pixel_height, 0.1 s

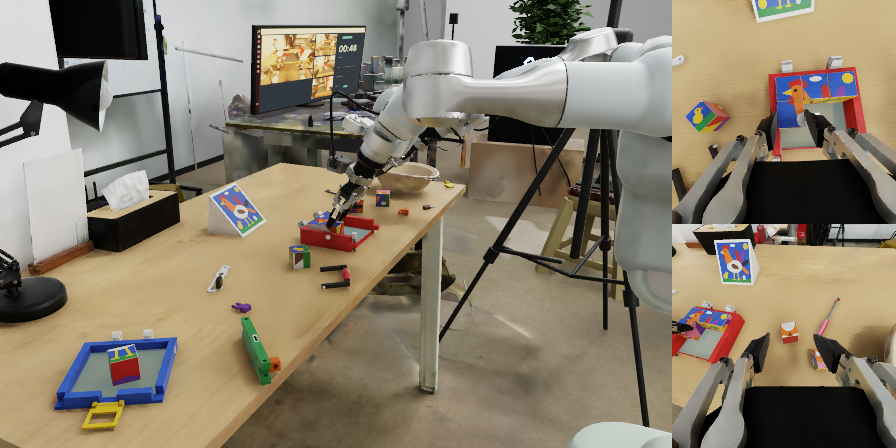R 109 376 1460, -76 64 12, 20 6 98, 63. L -3 430 1224, -44 87 21, 44 0 90, 37. Camera 484, 0 33 94, 100 0 0

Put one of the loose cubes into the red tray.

R375183081504492508501 L335222053500499500515
